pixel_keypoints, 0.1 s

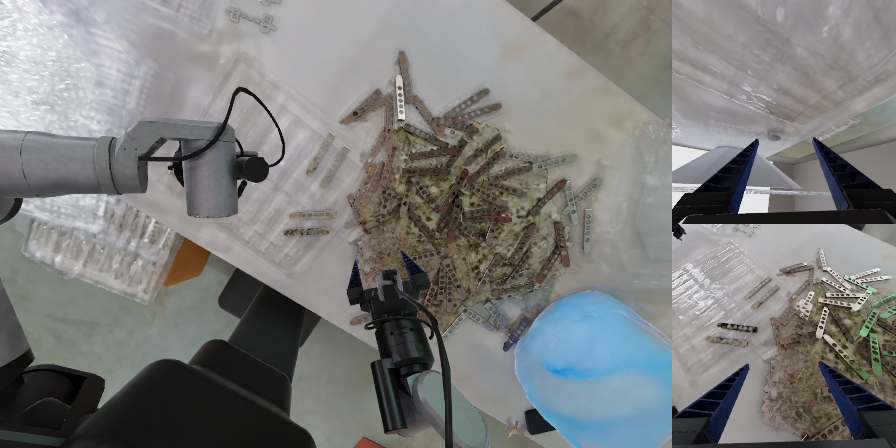R 96 79 651, -15 -75 64, 98 -22 -3, 103. L -306 -126 628, -46 -19 87, 3 97 22, 81. Camera 756, 0 18 -98

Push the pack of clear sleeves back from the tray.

R558628500514561500571543500 L351416492349442487351375491
